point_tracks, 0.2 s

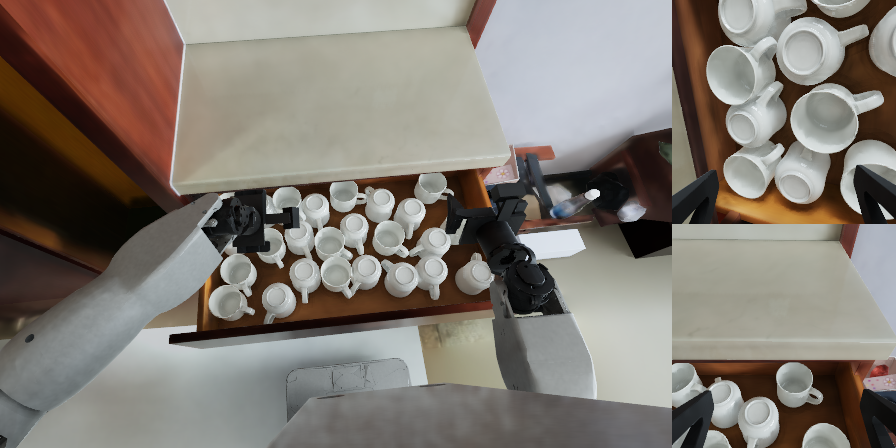R 271 -53 653, -8 -73 68, 100 -9 3, 89. L -169 -3 751, 9 4 99, 6 100 -5, 83. Base. Head -6 66. Camera 897, 0 -40 -92
0: (499.0, 244.0, 0.572)
1: (446.2, 199.5, 0.652)
2: (500.6, 194.8, 0.655)
10: (241.3, 219.9, 0.631)
11: (262.4, 245.5, 0.748)
12: (260.1, 200.2, 0.753)
base: (0.000, 0.000, 0.000)
head: (-0.099, 1.153)

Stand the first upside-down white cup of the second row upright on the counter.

0: (498.9, 244.1, 0.572)
1: (446.0, 199.6, 0.652)
2: (500.7, 194.9, 0.655)
10: (239.2, 220.5, 0.665)
11: (248.8, 249.5, 0.777)
12: (255.7, 206.8, 0.791)
head: (-0.099, 1.156)
